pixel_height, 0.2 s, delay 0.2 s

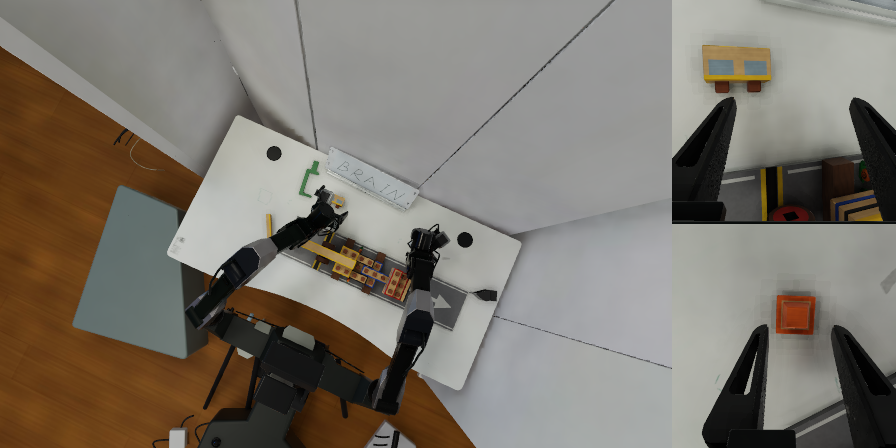R 328 1368 63, 40 87 28, 58 0 -81, 45. L 2 1314 190, 50 74 45, 85 -32 -42, 78. Camera 1430, 0 99 11, 100 0 0

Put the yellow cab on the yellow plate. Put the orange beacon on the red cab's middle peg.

R426247061500500500501 L333205084522494523501
